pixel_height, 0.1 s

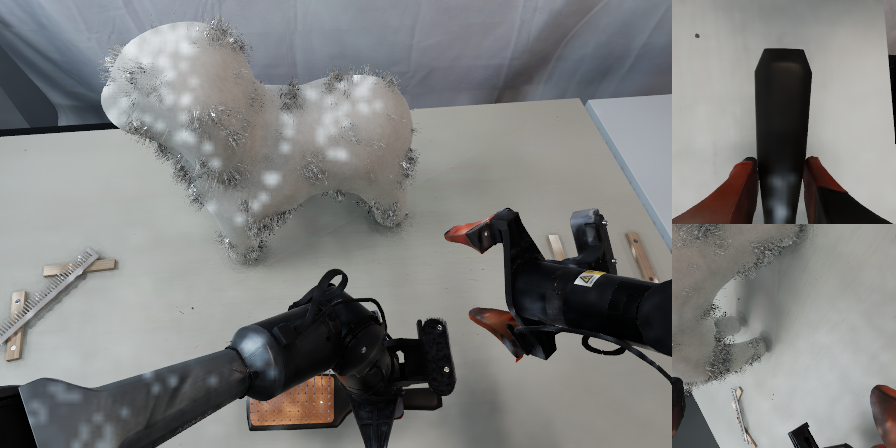R 172 484 259, -50 67 54, 39 74 -56, 99. L 83 616 156, 30 95 -3, 1 -3 -100, 23. Camera 701, 3 83 56, 100 -3 0

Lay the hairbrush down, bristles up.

R477272219502501498501 L389405059505498508477
